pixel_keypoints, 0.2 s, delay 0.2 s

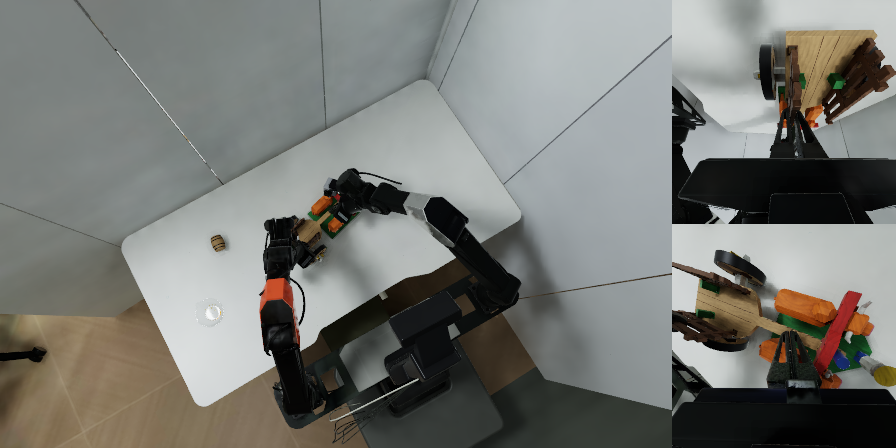R -12 -43 1427, -60 17 78, 39 -79 47, 0. L -89 64 1363, 30 -9 95, -70 -69 16, 6. Camera 1462, 0 -22 -98

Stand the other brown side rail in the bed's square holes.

R520467501495483501497476501 L454542506468530505472536506
